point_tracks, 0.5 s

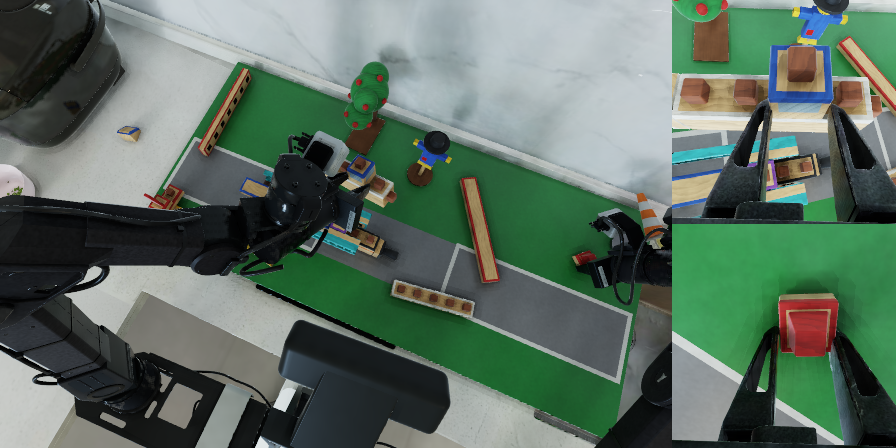R 507 83 708, -5 10 99, 95 -29 8, 31. L 28 -63 547, 59 -44 68, 80 47 -38, 31. Camera 740, 0 -29 -96
0: (646.5, 266.9, 0.589)
1: (579.7, 269.5, 0.706)
2: (602.7, 261.9, 0.710)
10: (303.5, 215.8, 0.465)
11: (368.0, 189.8, 0.537)
12: (341.0, 175.8, 0.556)

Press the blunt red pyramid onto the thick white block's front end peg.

0: (647.4, 268.1, 0.546)
1: (576.5, 259.5, 0.662)
2: (585.4, 255.8, 0.665)
10: (303.5, 215.9, 0.465)
11: (359.7, 185.5, 0.543)
12: (349.0, 180.0, 0.551)
